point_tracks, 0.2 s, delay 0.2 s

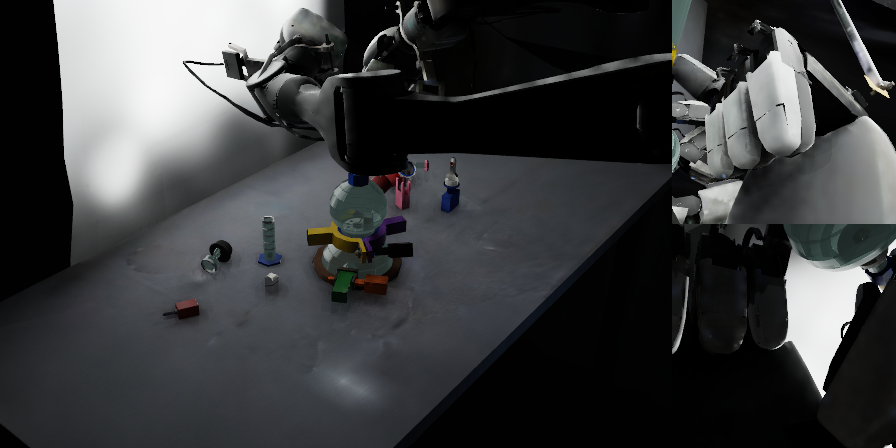R 34 -161 1322, -83 54 8, -2 12 -99, 62, tips 42 117 70, 45 30 77, 27 74 5, 40 74 -9, 51 73 -27. L -48 -201 1323, 31 52 79, 31 -85 44, 17, tips 36 -94 67, 35 -50 69, 12 -75 5, 24 -76 -10, 38 -77 -26. Camera 737, 0 -86 -51
0: (425.7, 73.2, 1.312)
1: (358.5, 117.6, 1.363)
2: (358.9, 117.6, 1.282)
3: (0.042, 0.117, 0.070)
4: (0.045, 0.030, 0.077)
5: (0.027, 0.074, 0.005)
6: (0.040, 0.074, -0.009)
7: (0.051, 0.073, -0.027)
10: (275.2, 36.1, 1.227)
11: (308.1, 81.6, 1.331)
12: (300.3, 100.5, 1.315)
13: (0.036, -0.094, 0.067)
14: (0.035, -0.050, 0.069)
15: (0.012, -0.075, 0.005)
16: (0.024, -0.076, -0.010)
17: (0.038, -0.077, -0.026)

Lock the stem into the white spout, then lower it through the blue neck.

0: (425.7, 73.3, 1.312)
1: (358.7, 117.7, 1.341)
2: (358.9, 117.6, 1.303)
10: (278.4, 37.6, 1.227)
11: (309.3, 87.4, 1.327)
12: (305.1, 97.7, 1.318)
